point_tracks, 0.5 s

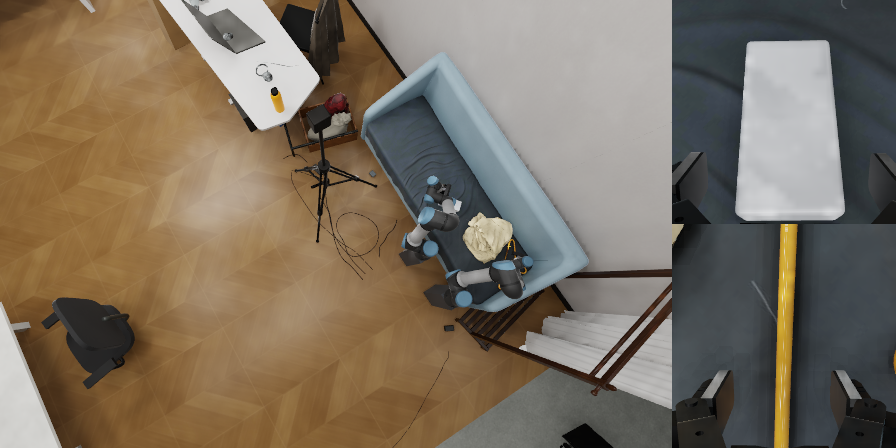R 1358 318 2557, 0 18 98, 95 30 -5, 53. L 872 -214 2555, 59 36 73, -36 92 -16, 85. Camera 3077, 0 -18 -98
0: (515.0, 263.0, 2.439)
1: (502.3, 262.5, 2.559)
2: (511.3, 265.3, 2.555)
10: (440.4, 190.5, 2.468)
11: (443.8, 203.1, 2.547)
12: (447.8, 191.1, 2.564)

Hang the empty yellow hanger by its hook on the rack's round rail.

0: (515.0, 262.6, 2.444)
1: (503.2, 262.3, 2.564)
2: (510.3, 264.7, 2.561)
10: (440.5, 190.5, 2.468)
11: (443.8, 203.0, 2.547)
12: (447.8, 191.1, 2.564)
